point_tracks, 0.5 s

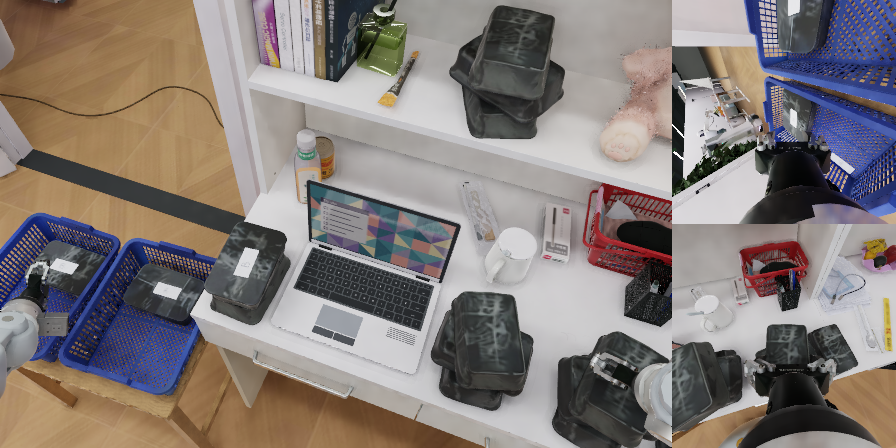R 485 264 878, 26 22 94, 81 48 -33, 102. L -667 115 1221, -24 -34 91, -20 94 29, 65. Camera 1003, 0 -57 -82
0: (649.3, 388.2, 0.765)
1: (591.8, 362.1, 0.899)
2: (664.6, 404.4, 0.858)
10: (33.0, 297.8, 1.112)
11: (46.8, 290.3, 1.234)
12: (48.3, 256.9, 1.209)

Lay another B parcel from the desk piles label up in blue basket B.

0: (650.9, 384.1, 0.756)
1: (604.8, 365.3, 0.882)
2: (653.1, 392.8, 0.856)
10: (25.4, 290.9, 1.063)
11: (50.8, 287.0, 1.192)
12: (47.2, 245.3, 1.159)
